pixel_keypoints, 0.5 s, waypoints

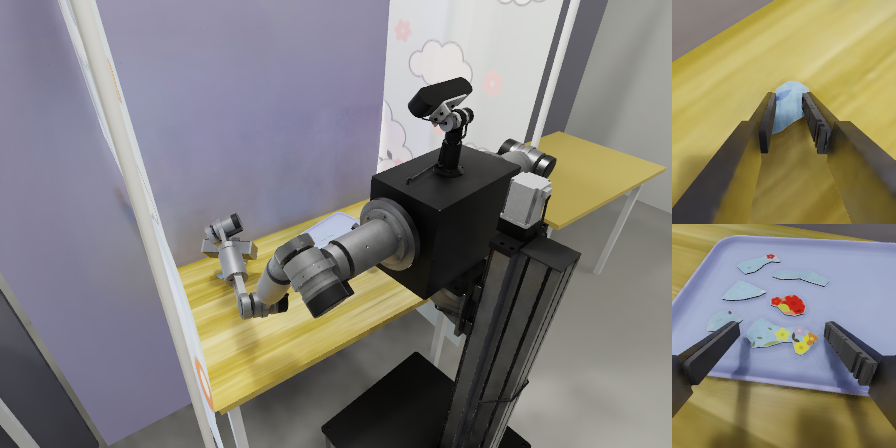R 30 71 1514, -65 26 71, 57 -46 68, 70. L -336 128 1441, 6 32 94, 100 4 -8, 21. Camera 940, 0 -83 -56

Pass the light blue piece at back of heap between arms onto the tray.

R530512493502531496513516491 L395533492410548493402547492
